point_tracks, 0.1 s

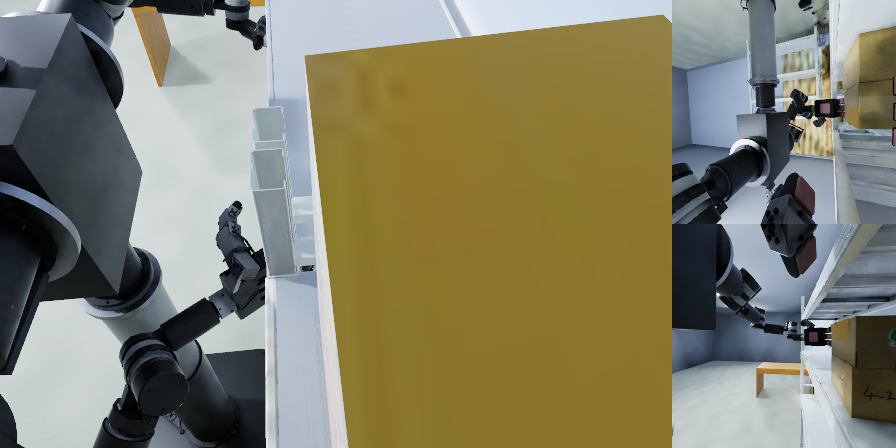R -156 -29 885, 21 -96 -20, 32 -13 94, 114, tips -35 86 166, 61 206 223, 58 232 198, 54 253 167. L -170 -411 1195, 7 -3 -100, -31 -95 1, 117, tips -33 -92 163, 55 -217 210, 53 -242 184, 47 -260 152. Camera 890, 0 -62 -79
0: (240.5, 269.6, 0.909)
1: (232.3, 212.3, 0.822)
2: (268.0, 205.2, 0.948)
3: (-0.035, 0.086, 0.166)
4: (0.061, 0.206, 0.223)
5: (0.058, 0.232, 0.198)
6: (0.054, 0.253, 0.167)
10: (270.8, 75.3, 1.315)
11: (259.0, 32.9, 1.196)
12: (276.2, 85.0, 1.195)
13: (-0.033, -0.092, 0.163)
14: (0.055, -0.217, 0.210)
15: (0.053, -0.242, 0.184)
16: (0.047, -0.260, 0.152)

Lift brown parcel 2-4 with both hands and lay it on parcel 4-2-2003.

done
